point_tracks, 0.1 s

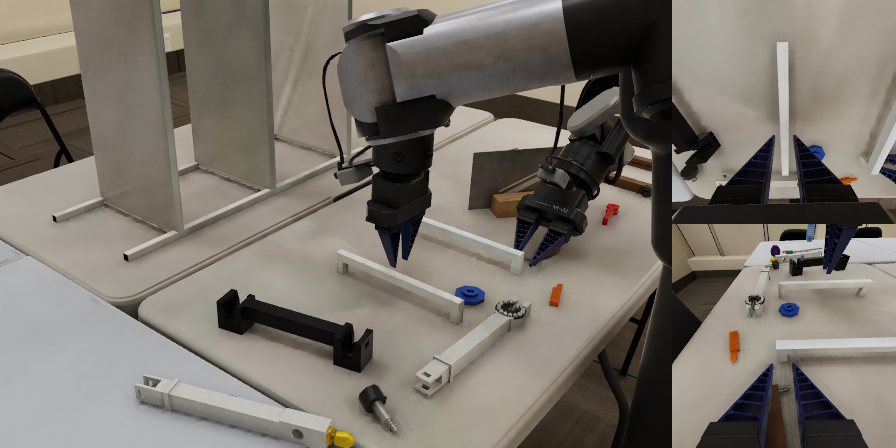R 319 57 1262, -58 72 -38, -76 -30 58, 29. L 97 52 1156, -4 88 48, 65 -34 68, 29. Camera 640, 0 -89 -45
0: (556.9, 207.2, 1.308)
1: (537.3, 262.5, 1.248)
2: (511.3, 253.1, 1.276)
10: (404.6, 187.8, 1.098)
11: (407.7, 251.6, 1.172)
12: (388.9, 263.3, 1.139)

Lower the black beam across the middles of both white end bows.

0: (558.0, 205.9, 1.309)
1: (538.7, 261.0, 1.248)
2: (512.3, 251.5, 1.277)
10: (404.5, 187.8, 1.098)
11: (407.7, 251.6, 1.172)
12: (388.8, 263.4, 1.139)
